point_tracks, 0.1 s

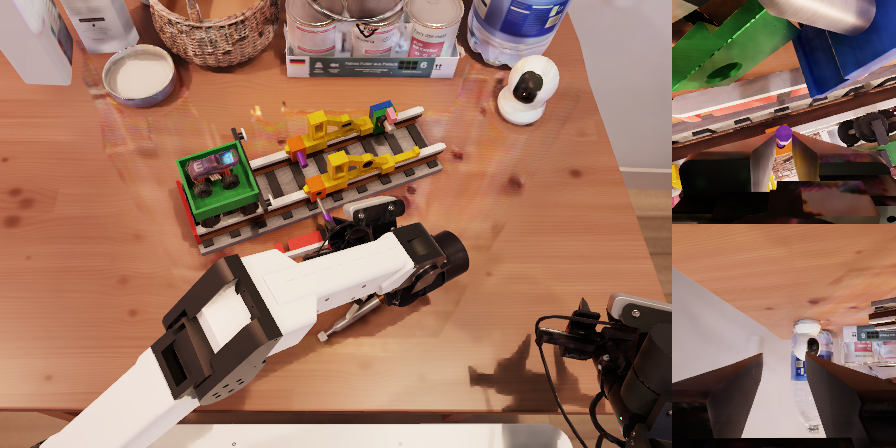R 318 105 668, 14 -45 88, -98 -19 6, 31. L -5 1 819, -50 -42 76, -87 22 -45, 12. Camera 784, 3 -44 -90
0: (629.3, 378.6, 0.562)
1: (618.1, 313.9, 0.666)
2: (575.8, 305.7, 0.669)
10: (377.2, 262.5, 0.728)
11: (323.3, 227.1, 0.812)
12: (341.7, 222.5, 0.827)

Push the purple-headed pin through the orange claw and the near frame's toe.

0: (629.4, 378.7, 0.562)
1: (617.9, 314.0, 0.666)
2: (576.1, 305.8, 0.669)
10: (375.1, 254.4, 0.725)
11: (327.0, 220.6, 0.816)
12: (338.8, 218.0, 0.824)
